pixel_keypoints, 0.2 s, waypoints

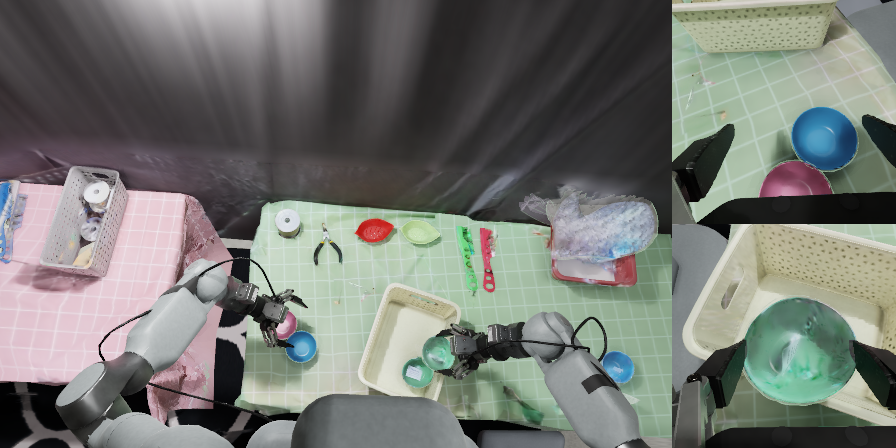R 245 317 1323, -61 28 74, 1 -93 37, 82. L -89 264 1381, 67 45 59, -29 89 -35, 100. Camera 1485, 0 -37 -93

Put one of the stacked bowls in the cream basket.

R623681501588722501581672495 L420625506449680507462618505
